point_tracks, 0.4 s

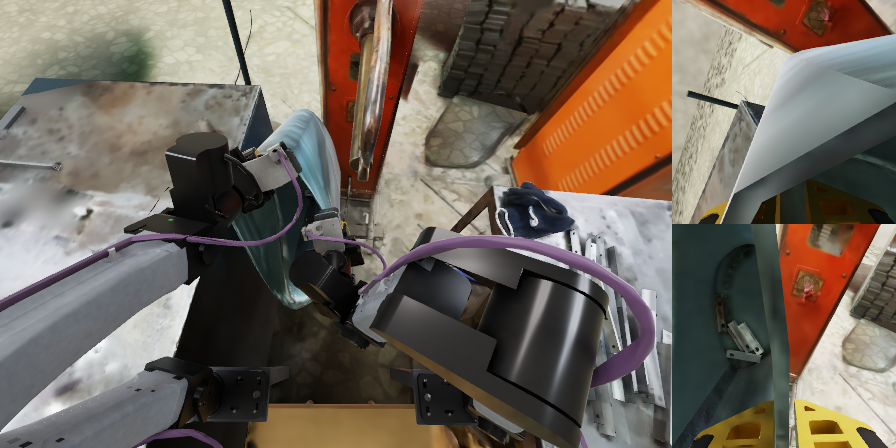R -4 4 582, -2 -72 69, 97 -19 -17, 5. L -141 -114 521, 16 -57 80, 45 77 45, 9. Camera 560, -1 -43 -90
0: (335.2, 274.7, 0.499)
1: (328.1, 227.1, 0.584)
2: (339.8, 224.8, 0.580)
10: (230.2, 193.8, 0.424)
11: (264.7, 169.2, 0.527)
12: (255.8, 155.8, 0.514)

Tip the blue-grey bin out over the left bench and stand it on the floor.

0: (319.6, 245.2, 0.420)
1: (319.7, 180.9, 0.478)
2: (331.3, 180.8, 0.476)
10: (189.9, 143.8, 0.299)
11: (241.1, 98.3, 0.380)
12: (233.5, 83.4, 0.366)
